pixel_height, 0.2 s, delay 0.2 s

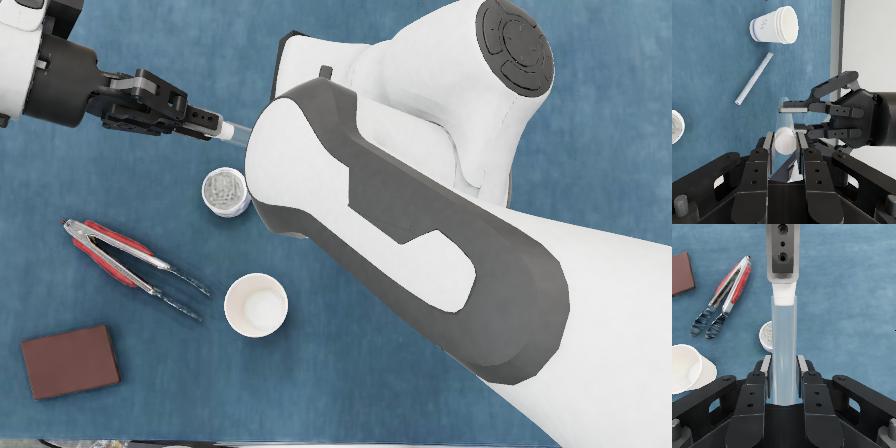R -65 665 211, -53 85 7, 13 0 99, 20. L -148 625 221, 84 53 -12, 53 -85 -7, 19. Camera 866, -2 98 19, 100 2 0

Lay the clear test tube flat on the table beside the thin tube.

R284146201500500500480 L209127234500500500481
